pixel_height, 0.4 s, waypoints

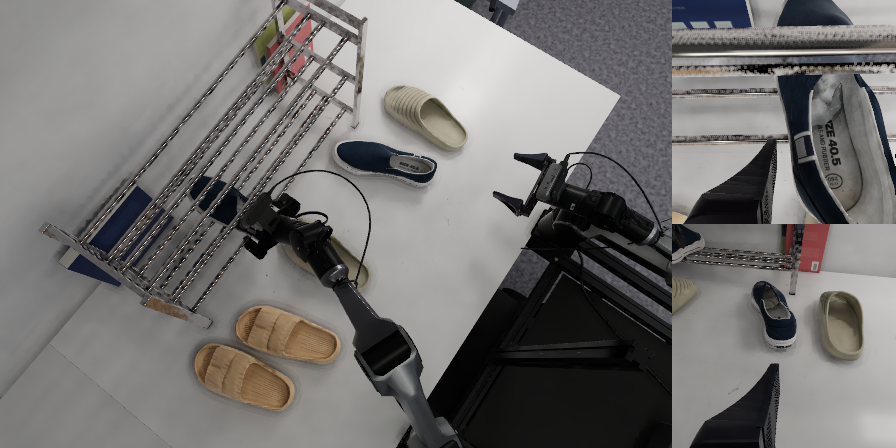R 406 1051 408, -79 37 50, 50 -9 86, 100. L -163 1064 302, -54 76 37, 57 0 82, 99. Camera 1193, 0 96 27, 100 0 0

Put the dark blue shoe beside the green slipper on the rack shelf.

R508177142 L262224122500500500501
